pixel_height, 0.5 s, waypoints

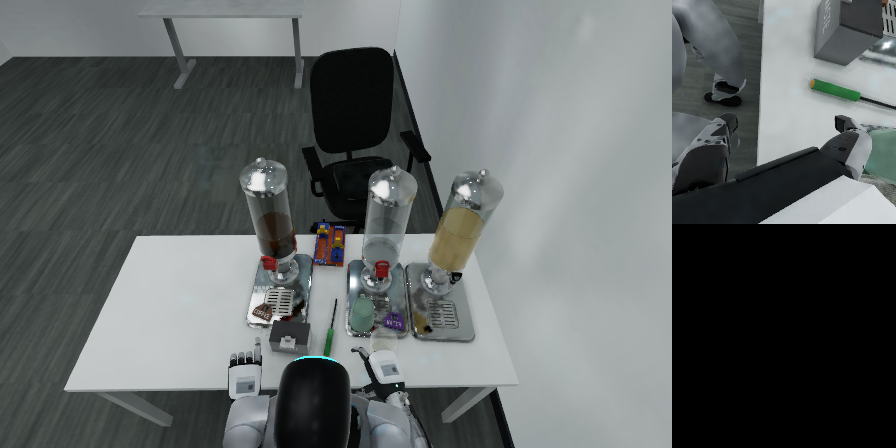R 61 1010 306, -60 78 18, -2 -24 97, 96, tips 12 79 173, 12 197 176, -1 112 104, -22 117 102, -41 127 102. L -229 1006 365, 14 47 87, 6 -88 47, 53, tips 13 100 166, 19 175 178, 17 112 102, 38 117 97, 57 126 93. Camera 1108, 0 76 65, 100 0 0

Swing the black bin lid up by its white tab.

L269350104496513502496t500500500i500500500
